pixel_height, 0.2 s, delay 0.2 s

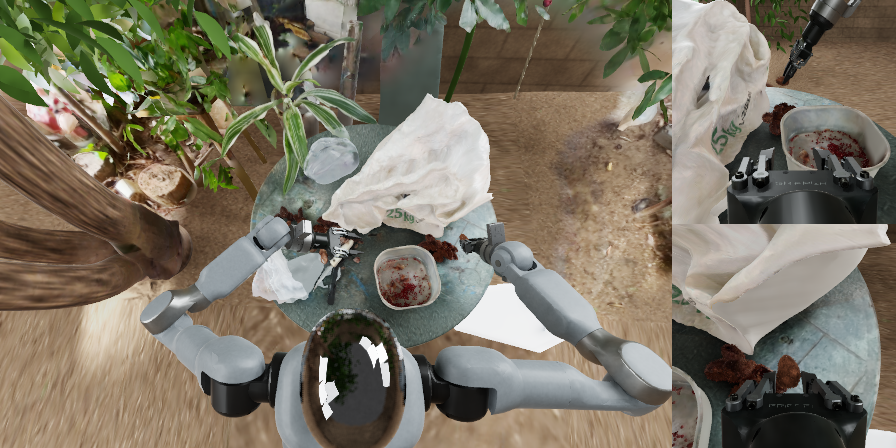R 420 1201 469, -8 85 52, 99 1 15, 30. L 61 1138 430, 88 46 7, 8 0 -100, 47. Camera 1313, -1 91 41, 100 2 0

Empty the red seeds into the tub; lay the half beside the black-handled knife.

R453247126508468501494 L372249164500522501499
